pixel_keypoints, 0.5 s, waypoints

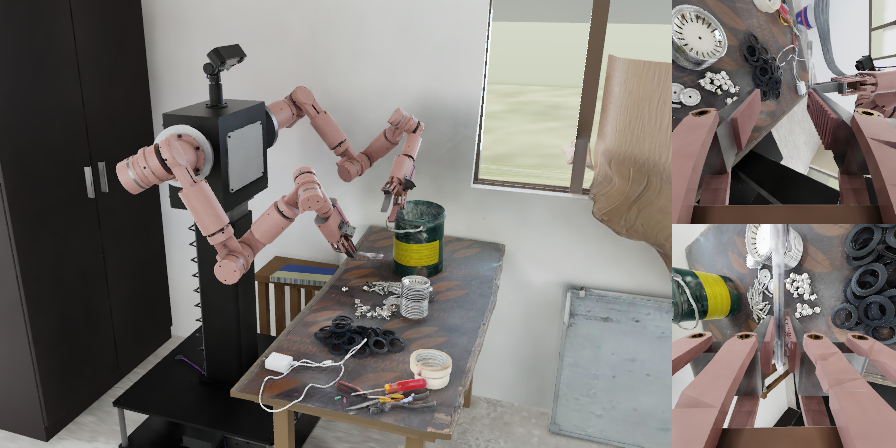R 41 76 1819, 36 58 73, -38 81 -45, 10. L 157 -31 1934, -32 83 -46, -49 -56 -67, 43. Camera 929, 0 -94 -34

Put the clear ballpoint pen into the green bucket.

R506478547531501539528510545 L562445491547482489554499485
